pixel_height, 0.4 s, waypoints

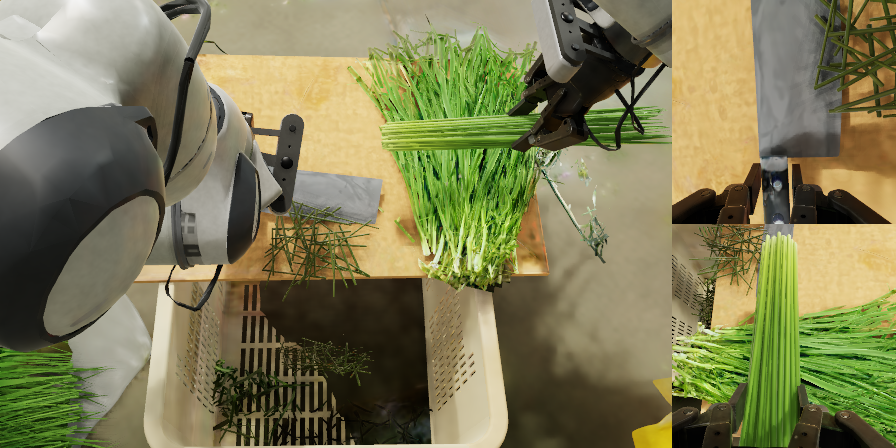R 248 699 509, -42 91 -1, -2 0 100, 45. L -119 817 515, 2 92 39, -14 39 -91, 29. Camera 863, 1 88 47, 100 -2 0

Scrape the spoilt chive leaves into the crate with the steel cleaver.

R520129164500500500460 L239207062501499497471
